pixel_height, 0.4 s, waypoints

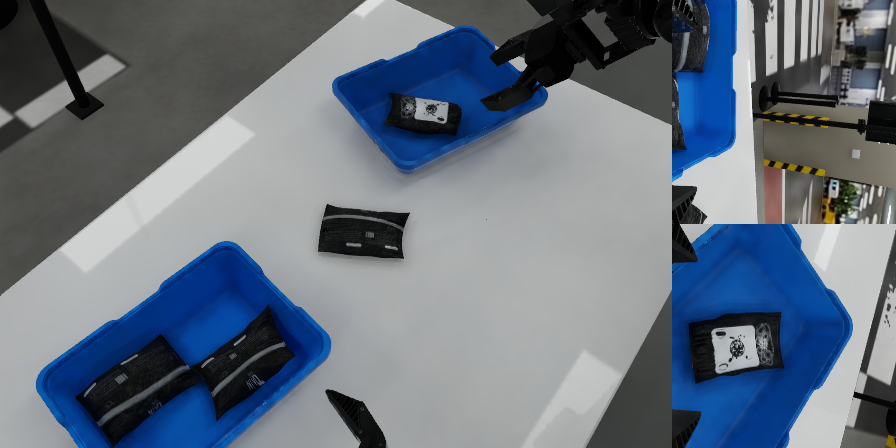R 236 711 765, -67 71 21, 28 -3 96, 100. L -62 623 200, -54 19 82, 82 -8 56, 100. Camera 833, 0 82 57, 100 0 0

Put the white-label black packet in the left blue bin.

R450092081491489473500
